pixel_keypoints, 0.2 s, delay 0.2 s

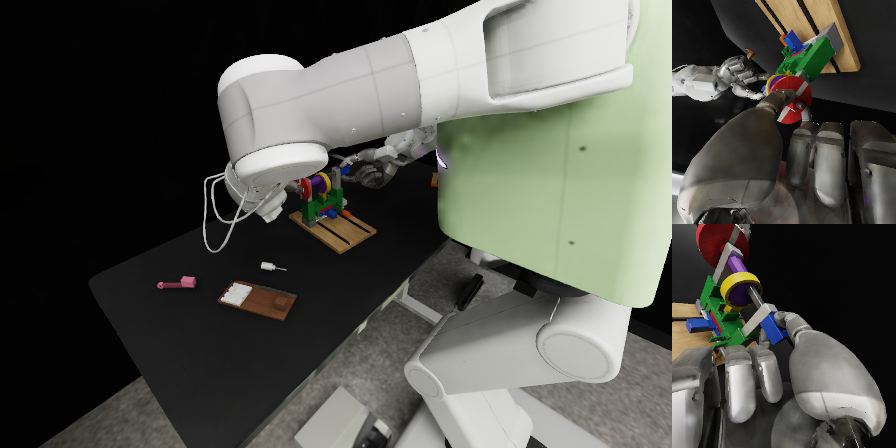R 18 -164 951, -99 9 -7, -3 -82 -58, 20, tips -43 -82 195, -42 -110 196, -24 -79 96, -4 -83 91, 16 -88 80. L -110 -97 860, 50 31 81, -69 -41 59, 19, tips -42 80 195, -42 108 195, -25 76 99, -5 79 94, 14 82 85. Camera 564, 0 -82 -57

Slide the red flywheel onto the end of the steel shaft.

R546416496508432500508408491t496506502i498495502 L431419500458447494463450507t500500500i500500500r500500500
